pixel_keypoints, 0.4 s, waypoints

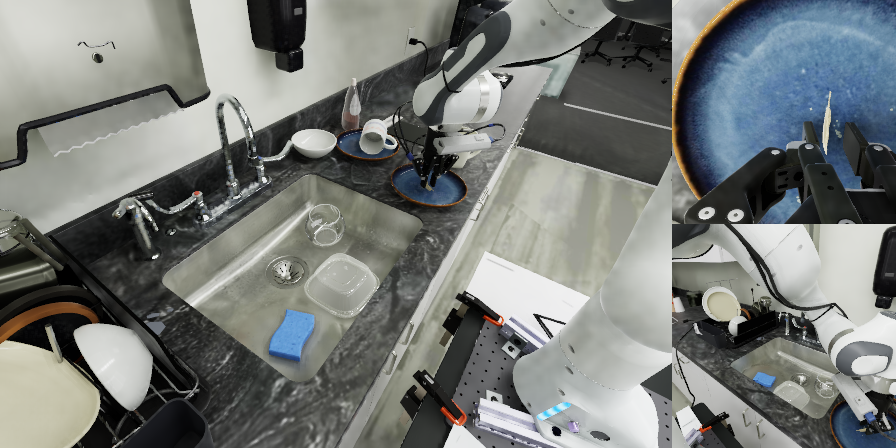R 265 -120 937, -4 75 66, -97 14 -22, 26. Camera 543, 5 -75 -66

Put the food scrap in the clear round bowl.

R602387504600442504584444502
